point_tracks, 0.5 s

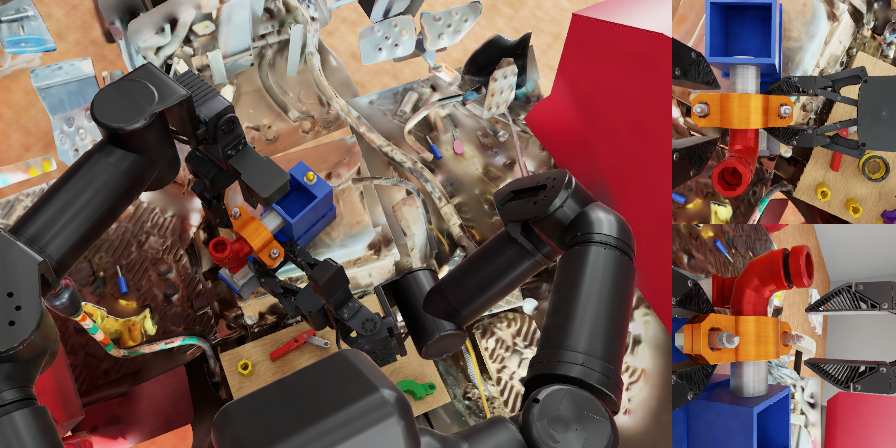R -112 55 1088, -68 -47 57, 70 -64 31, 38. L -154 -21 1021, 4 50 86, -70 63 -33, 44. Camera 1167, 0 -44 -90
0: (316.4, 294.7, 1.020)
1: (256.3, 268.4, 1.079)
2: (281.5, 245.7, 1.097)
10: (223.2, 166.7, 0.917)
11: (222.4, 223.8, 1.010)
12: (253.0, 198.2, 1.032)

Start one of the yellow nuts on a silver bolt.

0: (316.3, 294.7, 1.020)
1: (264.6, 260.9, 1.086)
2: (273.3, 253.1, 1.092)
10: (227.2, 185.0, 0.873)
11: (233.3, 249.5, 0.958)
12: (261.4, 224.3, 0.979)
